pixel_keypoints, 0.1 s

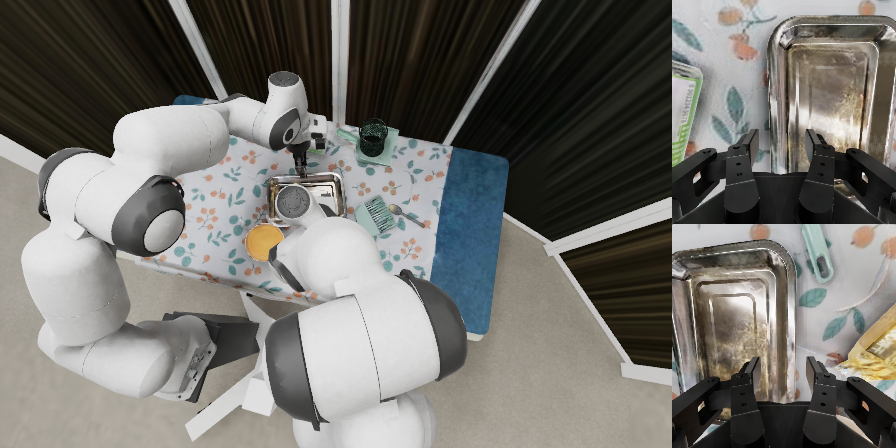R -89 -15 997, -1 9 100, 6 99 -9, 44. L -103 -177 1049, 5 47 88, 5 88 -48, 44. Camera 1025, 0 -29 -96

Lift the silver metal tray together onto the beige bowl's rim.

R466484504469476503470507504 L463376502468427501467404501
